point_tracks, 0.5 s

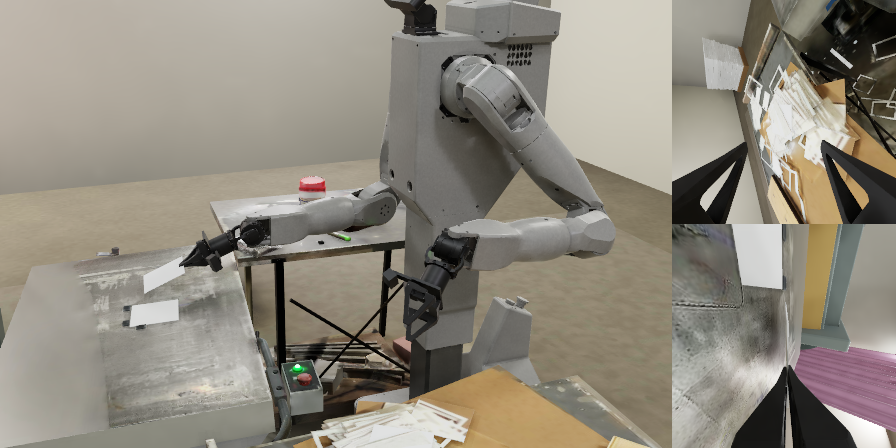R -421 111 2035, -89 44 -5, -39 -83 -41, 2. L 154 218 1548, -48 79 -38, 17 51 84, 88. Base. Camera 932, 0 -94 -34
0: (222.6, 244.9, 2.042)
1: (185.1, 267.4, 2.040)
2: (181.4, 261.1, 2.031)
10: (434.1, 281.1, 1.594)
11: (411.7, 337.8, 1.594)
12: (407.4, 317.5, 1.502)
base: (0.000, 0.000, 0.000)

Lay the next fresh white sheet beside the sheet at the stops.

0: (222.7, 245.7, 2.032)
1: (185.0, 268.2, 2.029)
2: (181.5, 262.3, 2.021)
10: (434.1, 281.1, 1.594)
11: (411.7, 337.9, 1.594)
12: (407.4, 317.4, 1.502)
